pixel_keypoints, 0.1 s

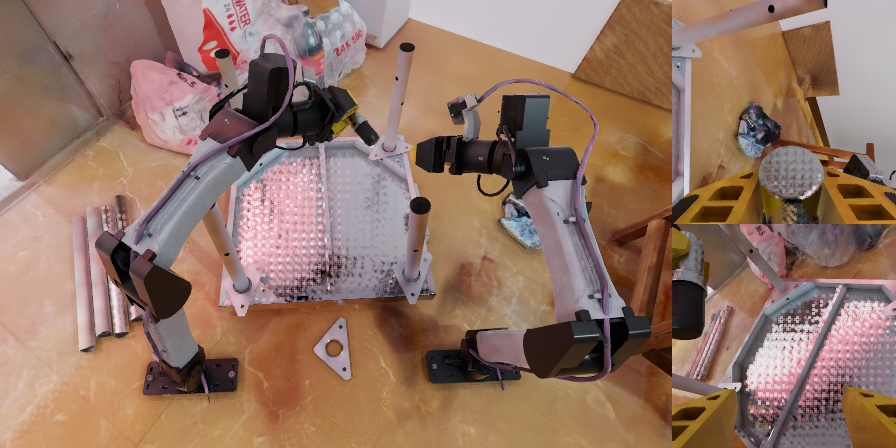R 168 -137 710, -73 -20 66, 68 -18 71, 60. L 25 -209 701, 78 -26 57, 39 -51 -77, 27. Camera 900, 0 -51 -86

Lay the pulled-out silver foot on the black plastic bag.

R644394470567379447589375464 L459344500515328515511340486
